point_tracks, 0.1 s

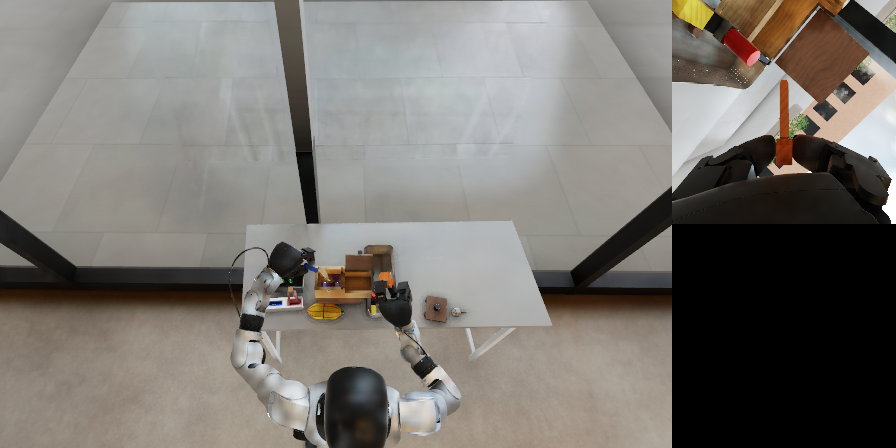R 153 169 1087, -2 -61 79, -67 -58 -47, 11, tips -18 91 121, -16 109 113, -53 60 56. L -83 121 1102, 47 24 85, 60 -79 -11, 12, tips 1 72 125, 0 91 128, 42 40 59. Camera 1204, -1 -53 -85
0: (395.0, 316.5, 0.992)
1: (392.3, 285.5, 1.094)
2: (385.9, 280.1, 1.080)
3: (-0.018, 0.091, 0.121)
4: (-0.016, 0.109, 0.113)
5: (-0.053, 0.060, 0.056)
10: (283.4, 259.2, 1.000)
11: (310.8, 261.4, 1.100)
12: (304.2, 270.1, 1.103)
13: (0.001, 0.072, 0.125)
14: (0.000, 0.091, 0.128)
15: (0.042, 0.040, 0.059)

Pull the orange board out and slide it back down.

0: (410.4, 324.1, 0.986)
1: (405.4, 289.2, 1.081)
2: (403.0, 285.3, 1.068)
10: (284.4, 258.7, 0.998)
11: (310.6, 262.7, 1.099)
12: (306.5, 268.0, 1.101)
13: (0.001, 0.073, 0.125)
14: (0.000, 0.092, 0.129)
15: (0.042, 0.040, 0.058)
